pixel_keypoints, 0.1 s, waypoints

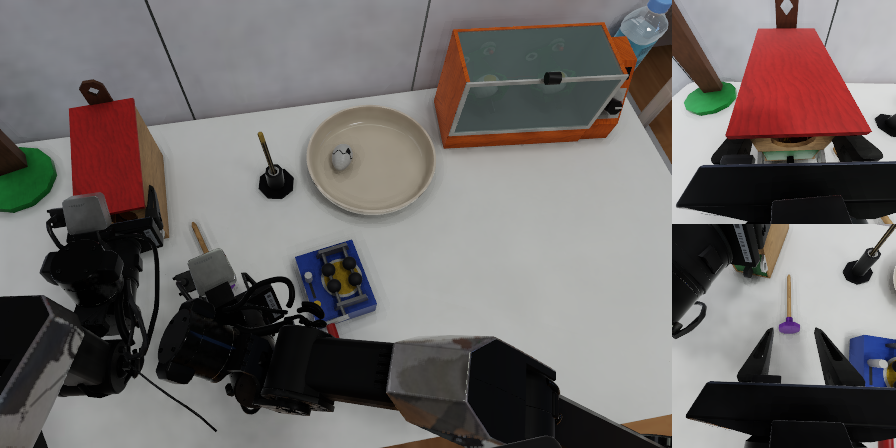R -147 87 639, -38 -37 85, 88 -41 21, 55. L -306 -35 679, -20 -78 59, 98 -18 9, 85. Camera 673, 0 -45 -89

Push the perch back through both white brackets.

R407678504359620502415581504 L280570500311457497261470502
